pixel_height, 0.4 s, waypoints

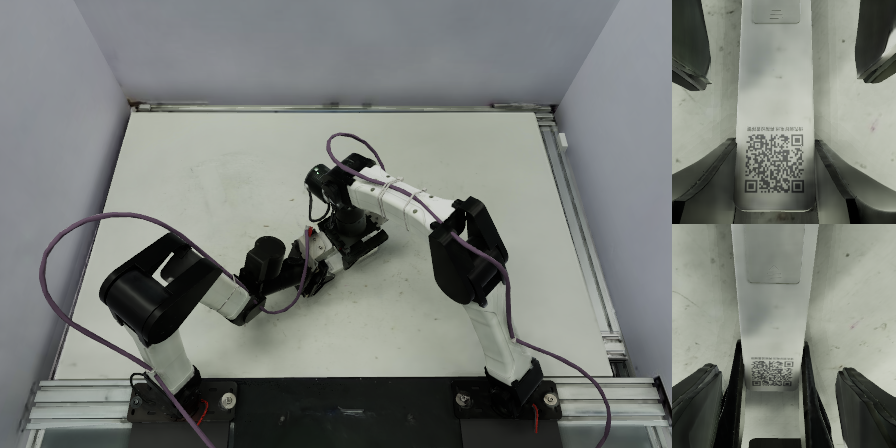R 6 886 450, 10 100 2, 56 -4 -83, 54. L -27 927 433, 77 41 49, 53 -1 -85, 36. Camera 945, 0 86 51, 100 1 0

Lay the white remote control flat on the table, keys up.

R349245066508503494501 L326268019499501501464
